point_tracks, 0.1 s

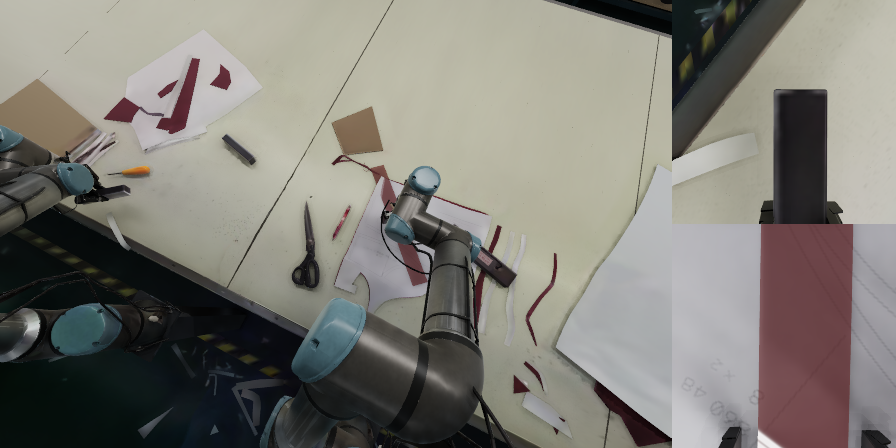R 219 -14 960, -1 30 95, -96 25 -9, 72. L -790 -101 916, 0 31 95, -23 -93 30, 30. Camera 920, 0 -31 -95
0: (406.1, 207.9, 0.846)
1: (409.7, 216.8, 0.964)
2: (385.2, 223.3, 0.956)
10: (70.0, 177.8, 0.802)
11: (103.2, 187.8, 0.923)
12: (102.8, 201.0, 0.909)

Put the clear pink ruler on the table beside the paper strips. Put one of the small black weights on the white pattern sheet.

0: (405.9, 208.2, 0.849)
1: (409.4, 217.1, 0.967)
2: (385.1, 223.5, 0.959)
10: (69.9, 177.8, 0.802)
11: (103.1, 190.7, 0.920)
12: (102.9, 198.0, 0.912)
